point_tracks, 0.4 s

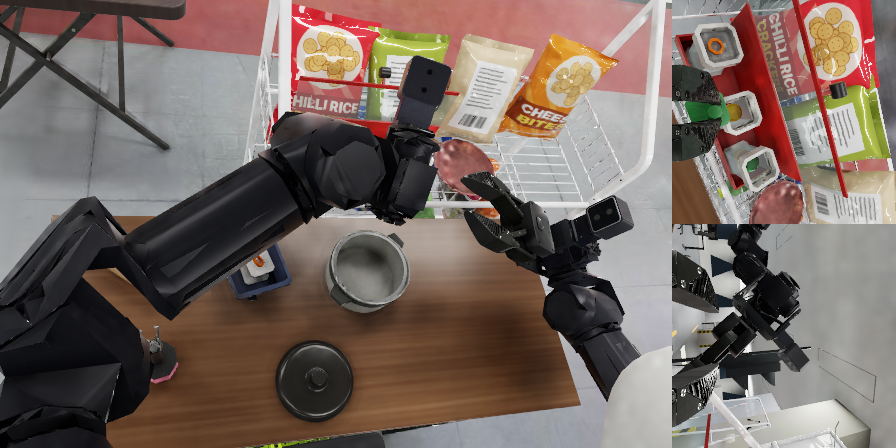R 178 -38 652, -78 -37 -51, 6 -85 53, 55. L 56 -101 740, -5 -20 98, 94 32 12, 15. Camera 747, 25 -44 -86
0: (518.2, 228.1, 0.713)
1: (469.2, 219.2, 0.632)
2: (464.3, 174.1, 0.672)
10: (384.1, 165.1, 0.623)
11: (382.6, 162.6, 0.742)
12: (361.8, 155.0, 0.738)

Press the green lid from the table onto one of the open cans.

0: (518.2, 227.9, 0.713)
1: (469.1, 219.5, 0.632)
2: (464.2, 173.7, 0.672)
10: (384.7, 162.3, 0.628)
11: (378.7, 159.1, 0.746)
12: (366.8, 154.7, 0.744)
